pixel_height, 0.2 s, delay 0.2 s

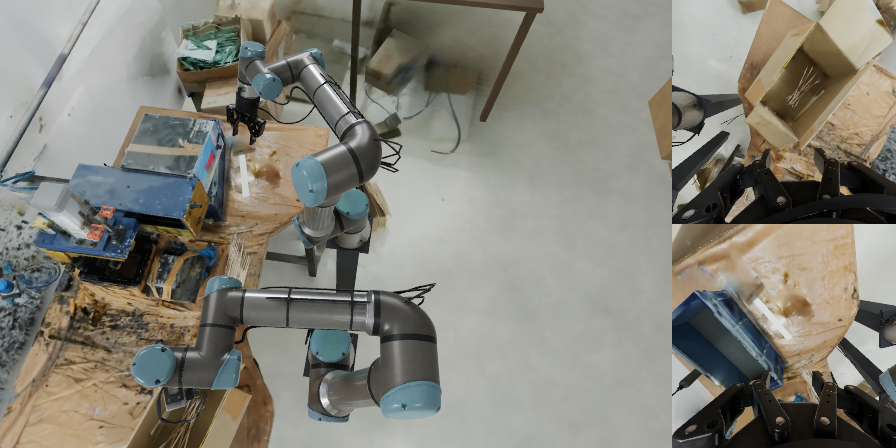R -316 1168 919, -23 92 -32, 86 5 -50, 66. L -388 1115 160, -17 98 13, -95 -13 -30, 67. Camera 1449, 0 89 45, 100 0 0

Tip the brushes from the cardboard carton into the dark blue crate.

R218152169505436494490 L186388290481568488490
